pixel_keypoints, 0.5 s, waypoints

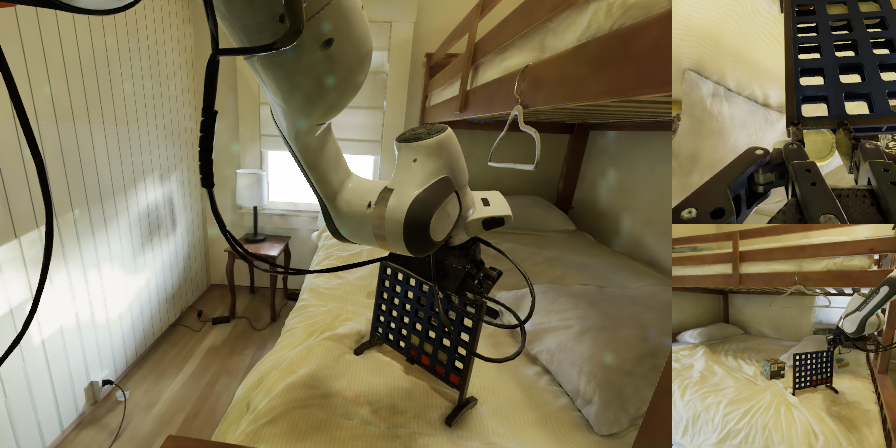R 256 130 618, 43 72 54, -58 -25 78, 30. Camera 640, 4 -96 -28

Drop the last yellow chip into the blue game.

R619533492660616454610582528
